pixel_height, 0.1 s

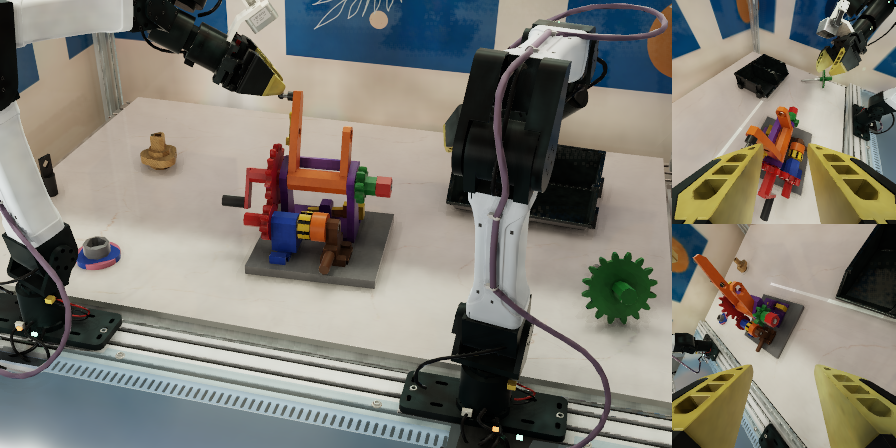R 185 544 1084, -54 70 47, 84 46 28, 61. L -86 484 1184, 86 50 3, 13 -17 -98, 42. Camera 756, 0 52 85, 100 0 0

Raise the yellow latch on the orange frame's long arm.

R480156213513490475501 L269097246487489508501
